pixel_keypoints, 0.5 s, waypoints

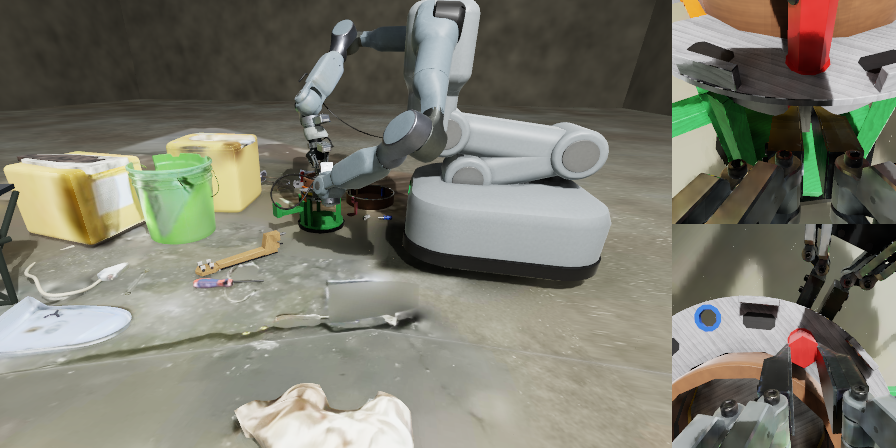R -54 -170 1340, 16 97 19, -80 24 -54, 16. L -52 -103 1359, -12 6 99, 99 -6 12, 8. Camera 603, 0 -92 -40

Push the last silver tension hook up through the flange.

R483389503489435496483435505 L490455500489461500486462501
